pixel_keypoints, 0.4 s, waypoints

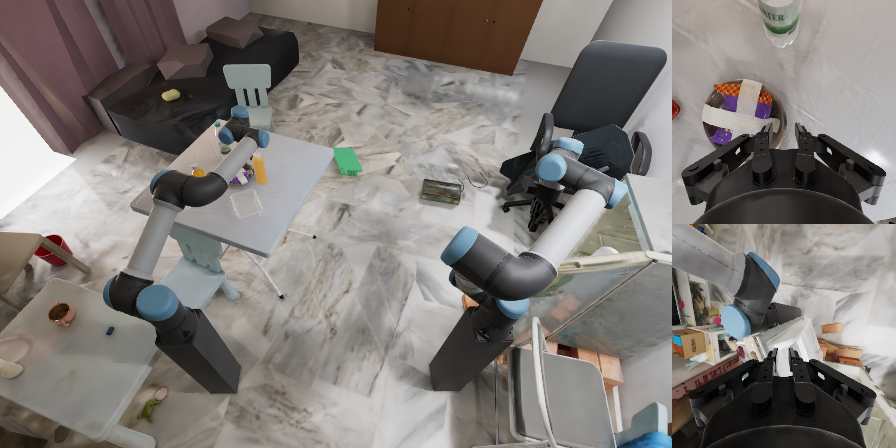R 682 4 1228, -8 84 53, 23 -50 83, 18. L -460 -338 1848, -7 61 79, 62 -59 52, 36. Camera 2066, 0 -62 -79

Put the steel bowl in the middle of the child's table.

R709456500697506500694498500 L411388519418411518410419518
